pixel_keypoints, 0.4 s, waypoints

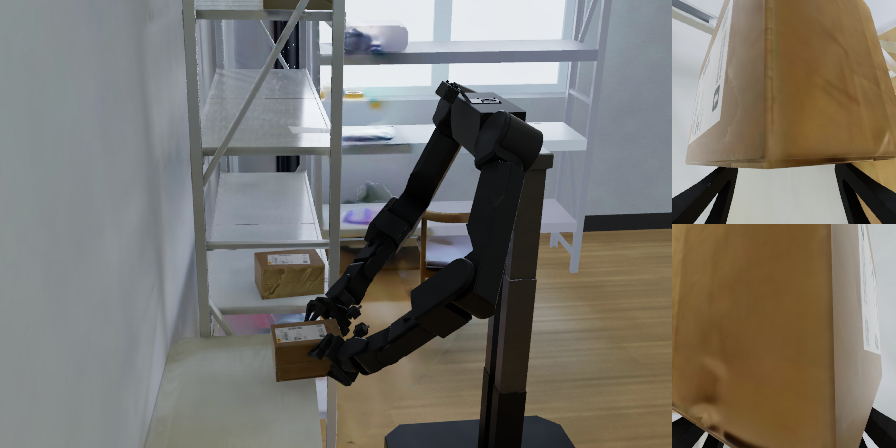R -56 293 1936, -58 70 -43, -59 -72 -38, 72. L -35 340 1807, -66 23 72, 62 71 34, 73. Camera 1030, 0 -94 -34

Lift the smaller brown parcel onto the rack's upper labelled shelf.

R523594504509662503486623502 L538670512516697513492659511
